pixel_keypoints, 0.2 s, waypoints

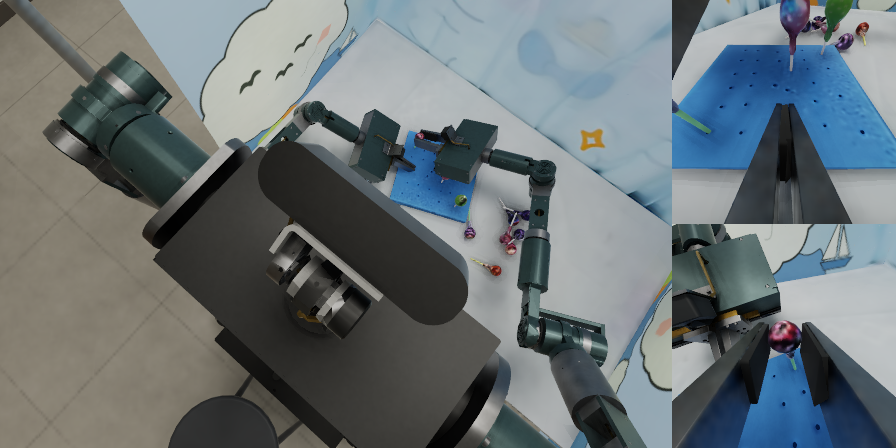R 212 -208 1006, -79 -34 51, 56 -74 37, 23. L 184 -144 1040, 81 37 45, -29 93 -23, 0. Camera 1006, 0 -24 -97

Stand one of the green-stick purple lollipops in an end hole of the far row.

R633393502582381504589367501 L536383500
